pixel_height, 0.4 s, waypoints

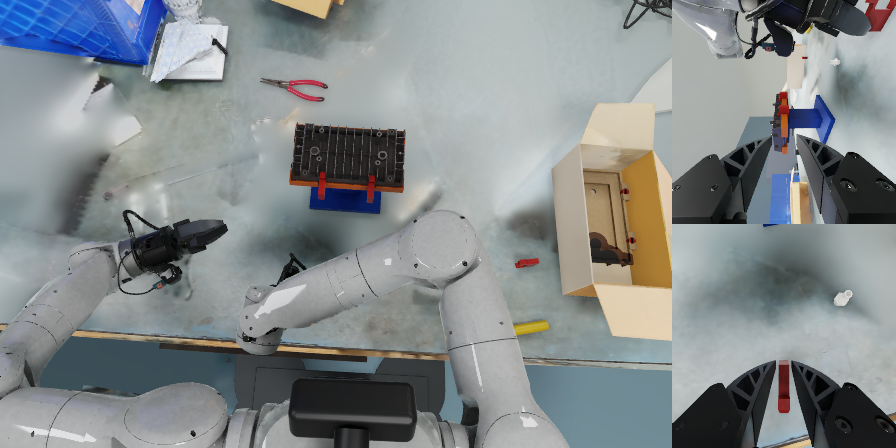R -99 1005 153, 9 95 30, 96 0 -29, 20. L -236 877 279, 94 0 35, 0 100 0, 40. Camera 1038, 0 95 31, 100 0 0

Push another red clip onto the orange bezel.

R292298026500500500480 L220227162500500500501
